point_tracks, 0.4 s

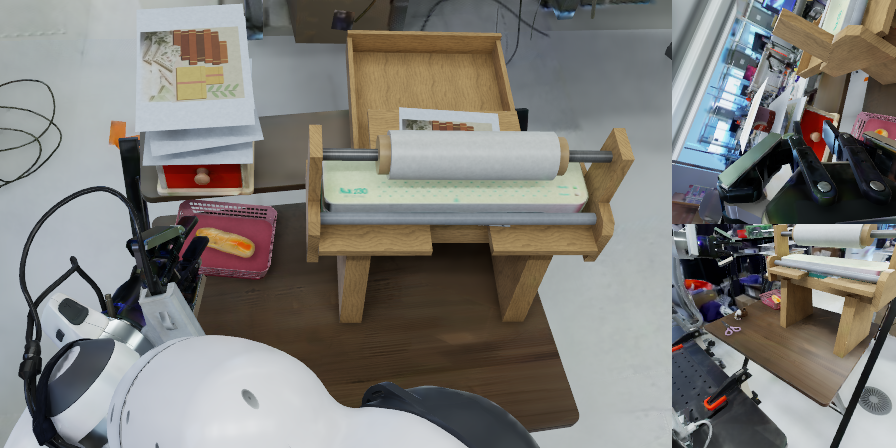R -180 13 939, 33 -69 65, 29 72 62, 31. Camera 1093, 6 -54 -84
0: (145.6, 307.1, 0.861)
1: (184.2, 219.5, 0.923)
2: (200.8, 248.3, 0.954)

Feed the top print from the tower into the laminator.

0: (143.7, 234.9, 0.871)
1: (192.9, 149.6, 0.915)
2: (197.8, 175.2, 0.956)
